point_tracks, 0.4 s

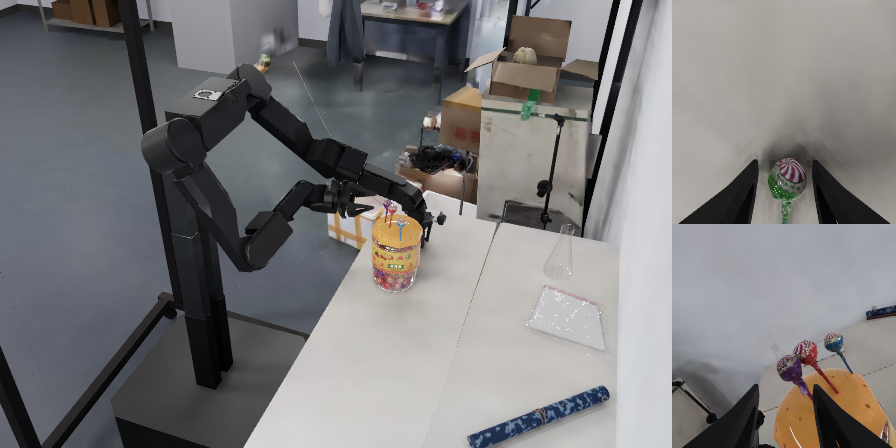R 105 -69 1922, 95 6 -30, -18 91 -38, 42. L 299 62 2215, 28 87 40, -50 49 -72, 41. Camera 1318, 0 -83 -56
0: (332.9, 198.9, 1.959)
1: (372.9, 191.5, 1.934)
2: (369.6, 210.1, 1.911)
10: (414.9, 211.3, 2.167)
11: (419.6, 246.7, 2.193)
12: (426.6, 237.7, 2.236)

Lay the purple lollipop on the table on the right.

0: (332.7, 199.5, 1.965)
1: (372.7, 193.0, 1.941)
2: (368.9, 211.2, 1.915)
10: (414.9, 211.3, 2.167)
11: (419.5, 246.8, 2.192)
12: (426.7, 237.6, 2.237)
